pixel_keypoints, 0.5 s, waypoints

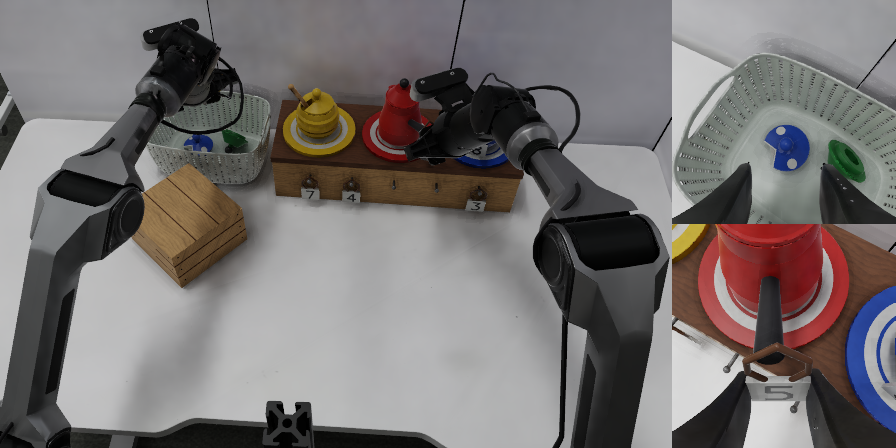R 148 -119 1011, -24 8 97, 90 -34 26, 29. L -236 -203 1073, -21 8 97, 93 -29 23, 34. Camera 891, 0 -61 -79

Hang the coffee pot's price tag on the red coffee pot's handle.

R621353516582382517594376510 L356281500373307501338321500
